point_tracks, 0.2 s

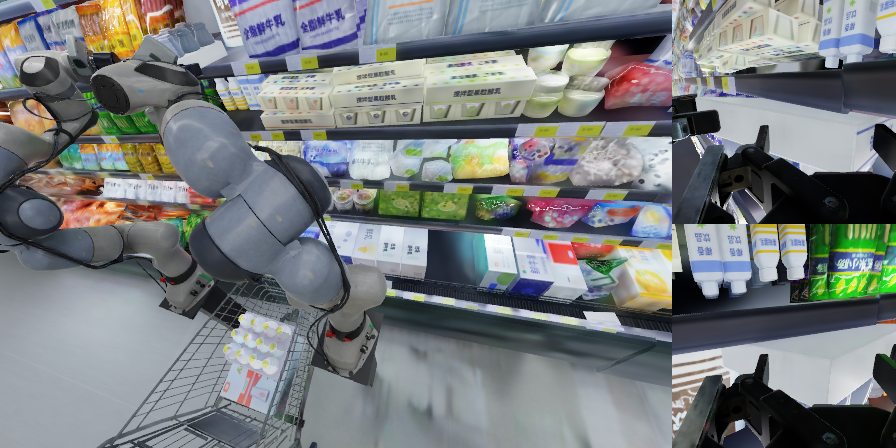R -455 -451 739, -10 -61 78, -99 14 -1, 88. L -551 -500 796, 96 -18 23, -29 -63 72, 88. Camera 442, -18 -62 -76
0: (162.6, 76.4, 0.645)
1: (199.1, 67.6, 0.740)
2: (162.3, 72.6, 0.739)
10: (117.6, 66.8, 0.769)
11: (164.9, 62.5, 0.835)
12: (157.8, 68.8, 0.758)

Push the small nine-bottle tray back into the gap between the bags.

0: (158.7, 74.1, 0.651)
1: (193.8, 66.1, 0.748)
2: (156.7, 71.0, 0.743)
10: (119.1, 65.9, 0.759)
11: (167.1, 61.1, 0.819)
12: (157.8, 67.6, 0.741)
